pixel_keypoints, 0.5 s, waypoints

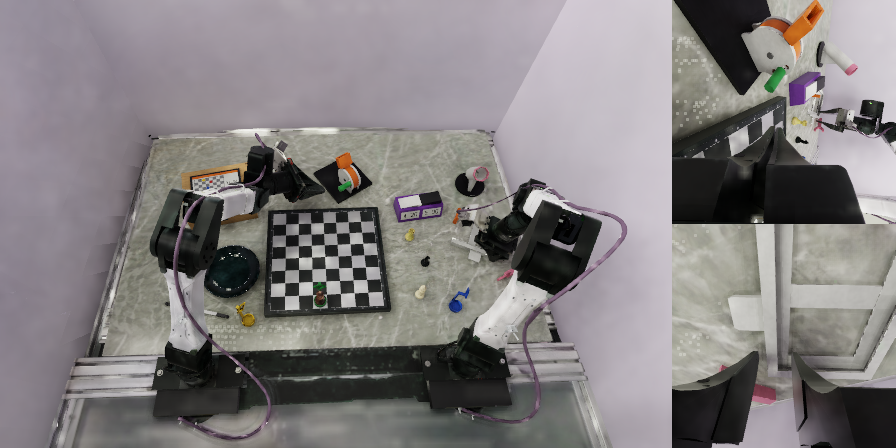R 430 76 1052, -26 41 87, 39 -78 48, 34. L -49 -100 1055, 73 -21 64, 51 -46 -73, 0. Camera 953, 2 -52 -86

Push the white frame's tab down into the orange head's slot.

R688509476656540486658531471 L447457500485442497480450503
